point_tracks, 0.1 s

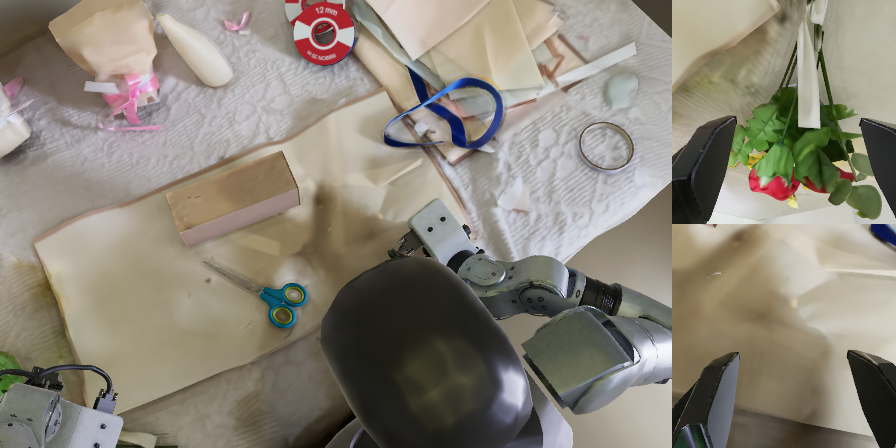R 103 22 962, -47 -31 82, 78 -58 23, 60. L -348 232 843, -30 29 91, -23 90 -36, 71. Camera 961, 0 -36 -93
0: (468.7, 273.4, 0.864)
1: (390.0, 258.1, 0.953)
2: (434.9, 223.2, 0.972)
10: (30.6, 416.9, 0.734)
11: (24.9, 461.2, 0.827)
12: (54.5, 383.3, 0.860)

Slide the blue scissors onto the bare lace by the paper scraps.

0: (451.4, 284.8, 0.861)
1: (370.0, 276.6, 0.948)
2: (416.0, 234.1, 0.970)
10: (30.3, 417.0, 0.734)
11: (24.7, 461.5, 0.827)
12: (54.6, 383.3, 0.860)
